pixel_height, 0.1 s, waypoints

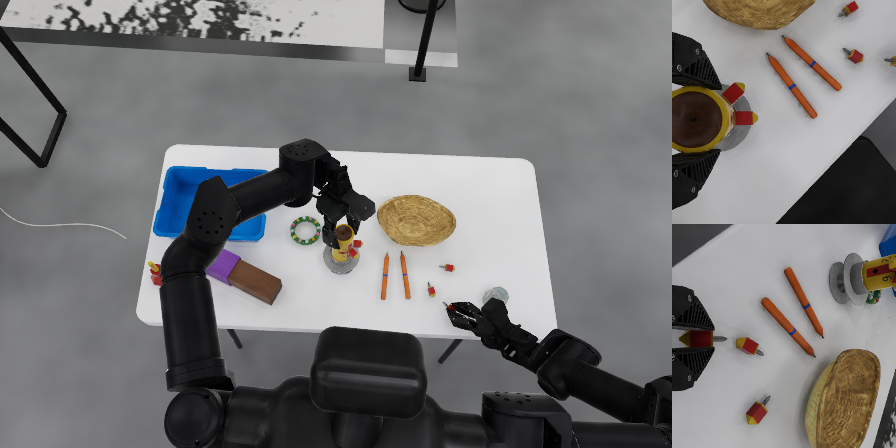R 344 1250 347, -47 70 53, 75 0 66, 16. L 37 1122 509, 17 97 -19, -73 -1 -69, 56. Camera 1298, 1 90 44, 100 -1 0

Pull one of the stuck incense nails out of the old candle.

R458314037499500499484 L344238176500501500487
